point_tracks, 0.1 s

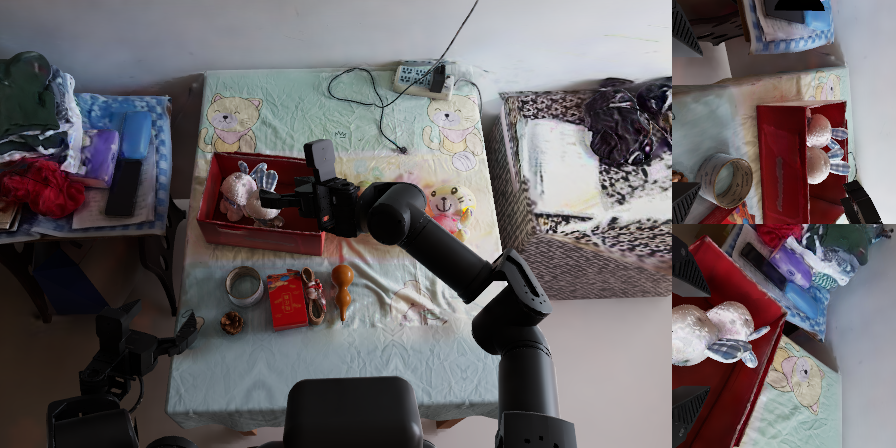R -123 -76 1271, -60 -18 78, 78 -32 54, 84. L -334 166 1189, 22 -44 87, 97 22 -13, 108. Camera 1280, 1 -43 -90
0: (310.6, 196.7, 1.178)
1: (258.3, 195.9, 1.243)
2: (298.5, 182.1, 1.299)
10: (140.2, 343.1, 1.084)
11: (200.0, 313.9, 1.180)
12: (141.0, 299.1, 1.197)

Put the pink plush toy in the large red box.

0: (312.8, 196.0, 1.176)
1: (260.3, 195.1, 1.241)
2: (301.0, 181.2, 1.297)
